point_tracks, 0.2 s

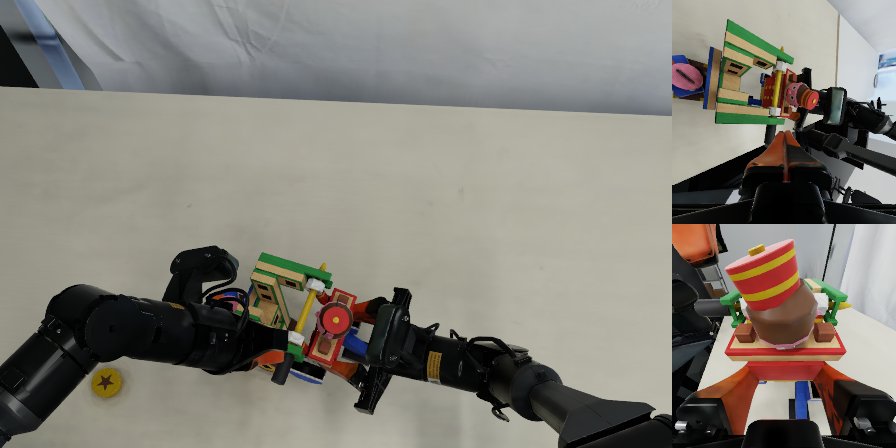R 0 150 870, -87 -10 48, 33 -83 44, 67. L -72 142 751, 63 26 73, 77 -16 -61, 0. Camera 989, 0 -46 -89
0: (421.9, 356.1, 0.812)
1: (324.8, 369.4, 0.851)
2: (347.1, 308.7, 0.889)
10: (187.3, 335.7, 0.663)
11: (278.2, 349.8, 0.745)
12: (265.6, 350.5, 0.757)

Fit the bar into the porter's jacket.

0: (421.7, 356.1, 0.812)
1: (330.1, 354.6, 0.860)
2: (341.9, 322.5, 0.880)
10: (196.9, 329.3, 0.653)
11: (287.9, 341.0, 0.736)
12: (274.8, 344.0, 0.748)
